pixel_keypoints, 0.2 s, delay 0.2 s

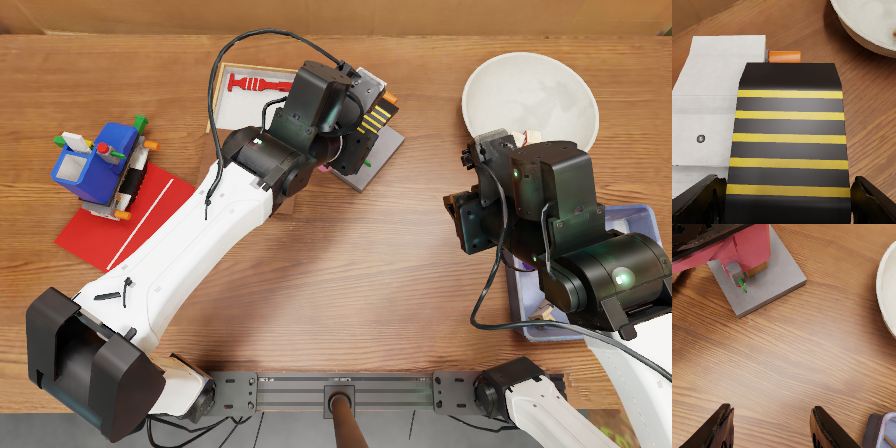R 173 -35 582, -23 -32 92, 94 -32 12, 38. L 29 -146 657, 43 -33 84, 79 59 -17, 55. Camera 816, 1 -30 -95

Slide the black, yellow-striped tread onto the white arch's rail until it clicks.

R681505500608471500644453499 L467361506513351509497332498
